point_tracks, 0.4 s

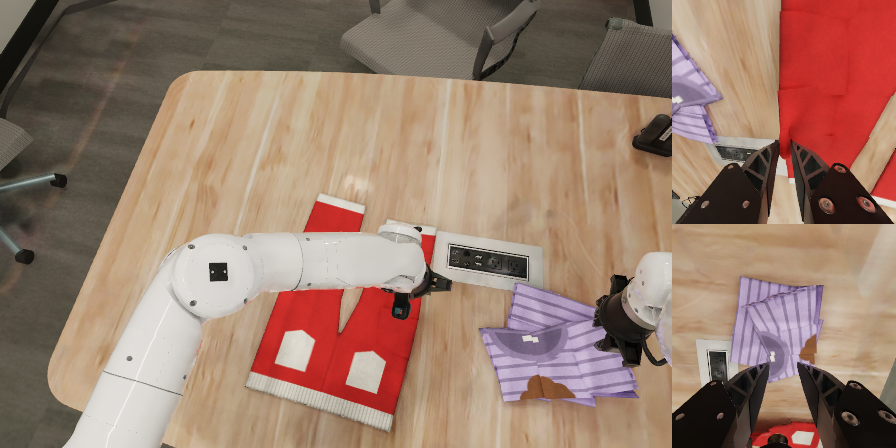R 453 191 875, 0 46 89, -13 88 -46, 35. L 173 127 1034, 30 30 91, -92 -16 36, 11. Camera 1054, 0 -46 -89
0: (630.7, 311.9, 0.769)
1: (593.2, 318.1, 0.888)
2: (596.8, 348.6, 0.863)
10: (410.1, 273.5, 0.925)
11: (412.3, 283.9, 1.040)
12: (427.2, 287.0, 1.028)

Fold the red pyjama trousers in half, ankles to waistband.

0: (630.6, 312.1, 0.769)
1: (593.2, 318.3, 0.888)
2: (596.6, 348.6, 0.863)
10: (376.6, 249.7, 0.882)
11: (393.0, 264.8, 0.989)
12: (402.5, 266.2, 0.980)
